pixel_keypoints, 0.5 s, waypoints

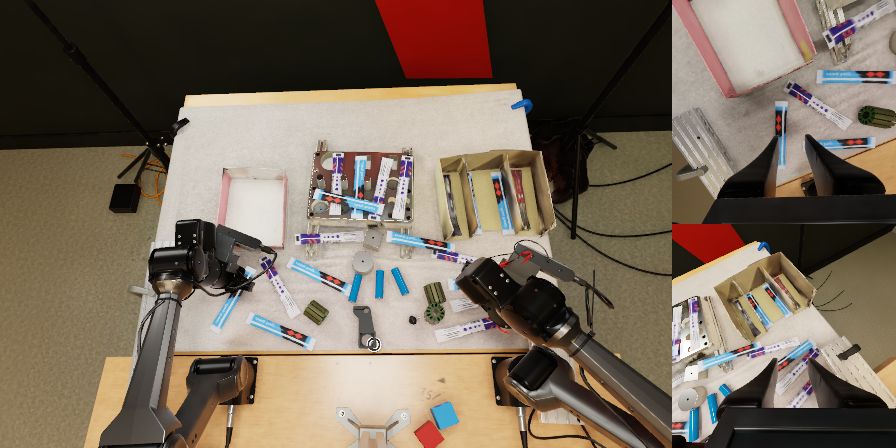R 311 94 787, 34 -20 92, 85 47 -21, 37. L -216 111 886, 15 21 97, 92 33 -22, 31. Camera 955, -8 -38 -92

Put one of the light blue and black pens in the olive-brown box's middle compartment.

R656576558652559550669589546 L385541570408580551392567550
